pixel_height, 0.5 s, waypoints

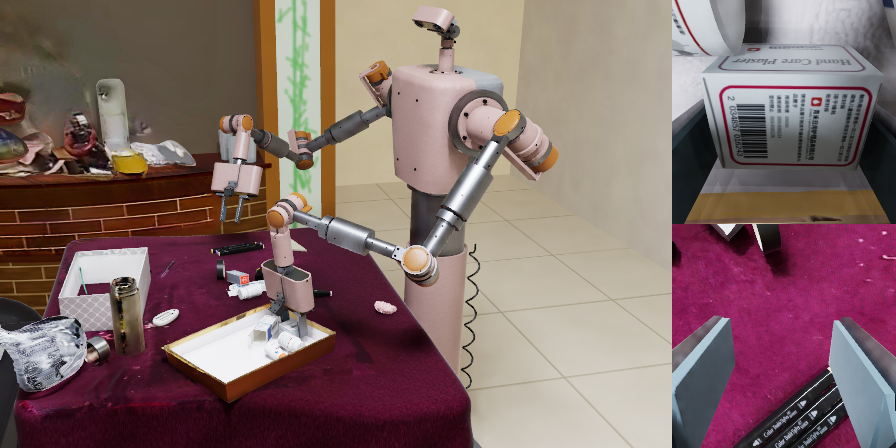R -311 720 2026, -14 88 -46, -96 -1 26, 40. L -99 831 1555, 11 99 9, -68 1 73, 55. Camera 857, 0 34 94, 100 0 0

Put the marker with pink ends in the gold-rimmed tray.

R230218137500500500501 L294312064500506502501
